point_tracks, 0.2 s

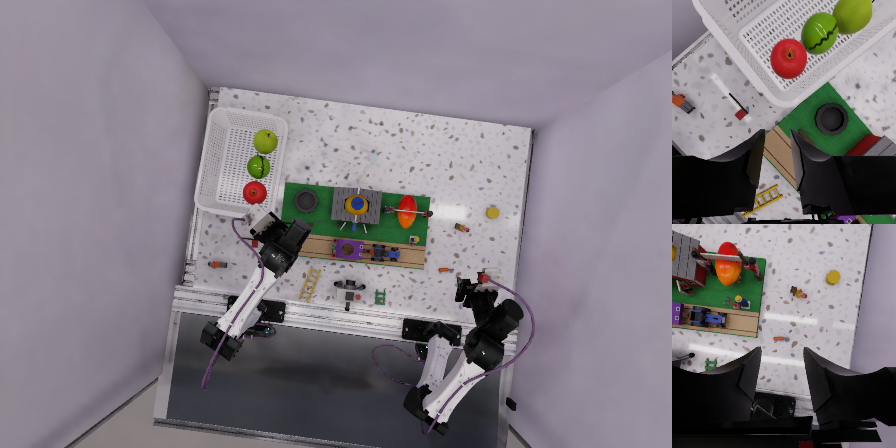R 384 161 1183, -1 -73 68, 100 -2 0, 53. L -199 9 1261, -47 -50 73, 73 -68 0, 35. Camera 1429, -1 -4 -100
0: (480.4, 316.9, 1.101)
1: (457.0, 280.3, 1.183)
2: (482.5, 279.7, 1.183)
10: (285.9, 248.4, 1.173)
11: (277.6, 221.0, 1.261)
12: (264.5, 233.1, 1.261)

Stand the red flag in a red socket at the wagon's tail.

0: (480.4, 316.9, 1.101)
1: (456.9, 280.3, 1.183)
2: (482.5, 279.7, 1.183)
10: (264.4, 241.3, 1.171)
11: (257.6, 224.5, 1.278)
12: (249.3, 240.1, 1.276)
